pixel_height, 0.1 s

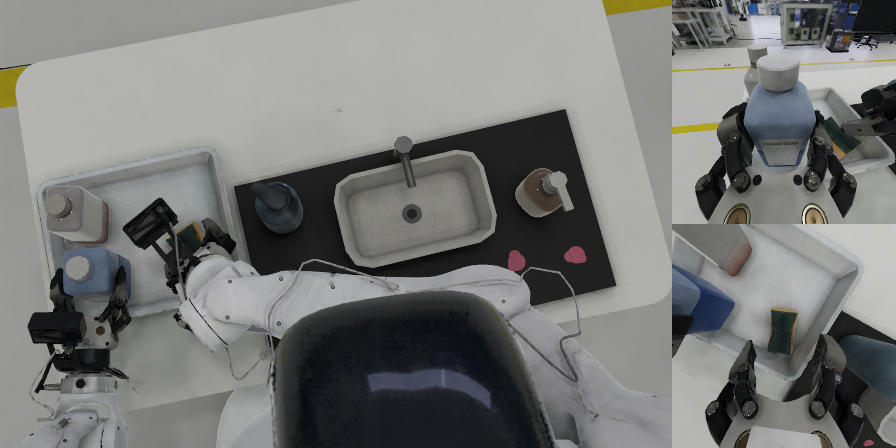R -217 1253 153, -35 85 40, 75 0 66, 82. L -355 1217 113, -4 9 100, 100 -1 4, 72. Camera 1348, 0 99 15, 100 0 0

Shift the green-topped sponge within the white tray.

R186252083499503500499 L087273120500498501460
